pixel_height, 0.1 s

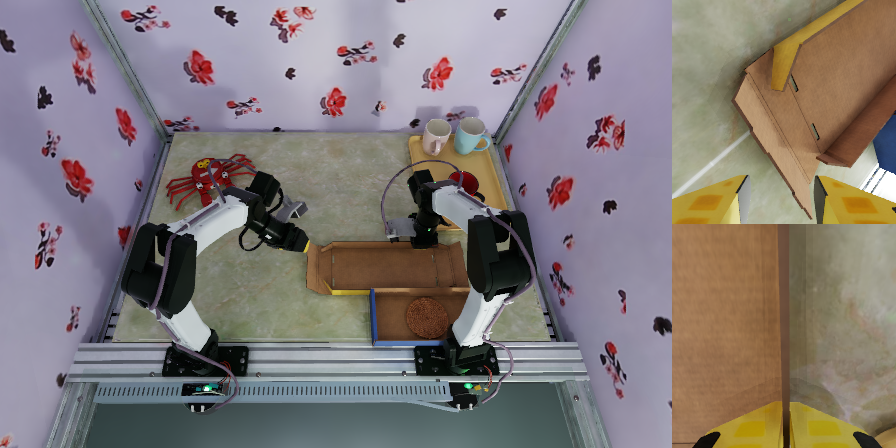R 242 916 485, 2 100 1, -1 -1 100, 2. L -84 861 441, 62 78 -9, 69 -60 -40, 32. Camera 949, 1 86 51, 100 -1 0

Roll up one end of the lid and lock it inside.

R417245030498499502498 L302246087513524513503
